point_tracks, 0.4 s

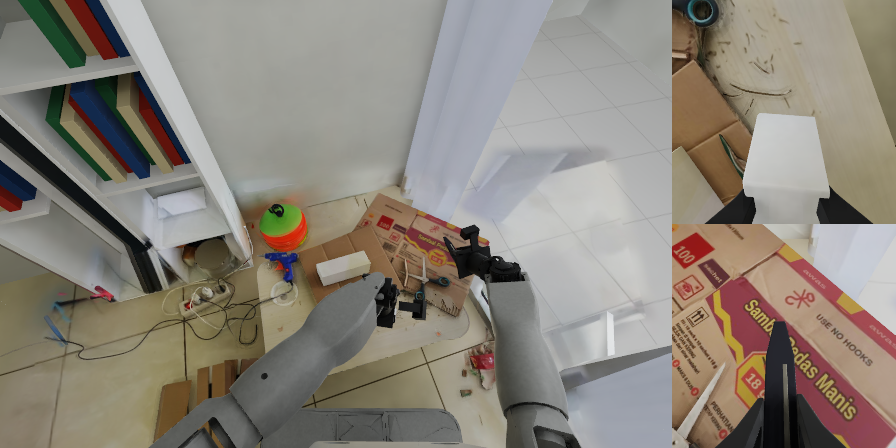R 359 86 992, -24 -22 95, 94 -30 16, 20. L 122 227 861, 18 43 88, -17 90 -41, 24. Base. Camera 990, 0 -51 -86
0: (482.1, 266.5, 0.878)
1: (450.1, 254.7, 0.989)
2: (461.8, 250.5, 0.995)
10: (380.0, 301.0, 0.755)
11: (381.9, 320.1, 0.852)
12: (383.8, 303.3, 0.870)
base: (0.000, 0.000, 0.000)

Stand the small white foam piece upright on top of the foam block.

0: (482.1, 266.4, 0.878)
1: (451.7, 254.1, 0.989)
2: (460.3, 251.1, 0.994)
10: (345.7, 281.3, 0.769)
11: (370.5, 299.8, 0.851)
12: (369.1, 283.0, 0.870)
